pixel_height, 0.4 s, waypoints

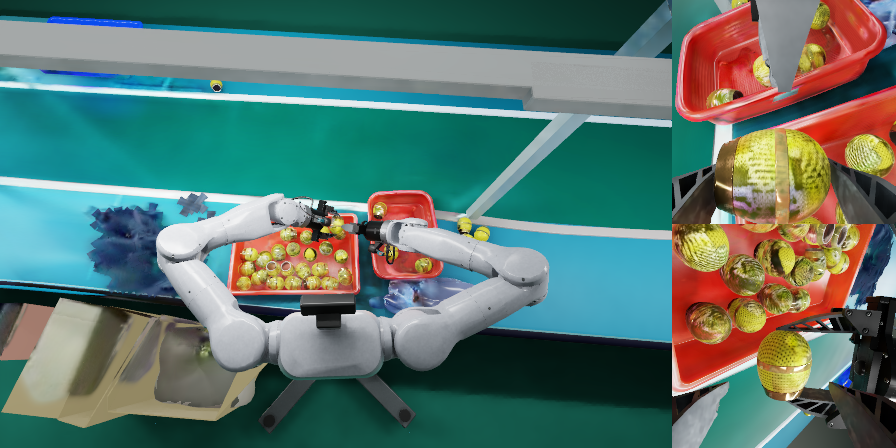R 42 1113 387, -74 59 32, -66 -73 -17, 70. L -10 1150 409, 68 73 8, -19 29 -94, 63. Camera 1310, -1 94 34, 100 1 0

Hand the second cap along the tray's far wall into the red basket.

R339227170500500500501 L336225161500500500462
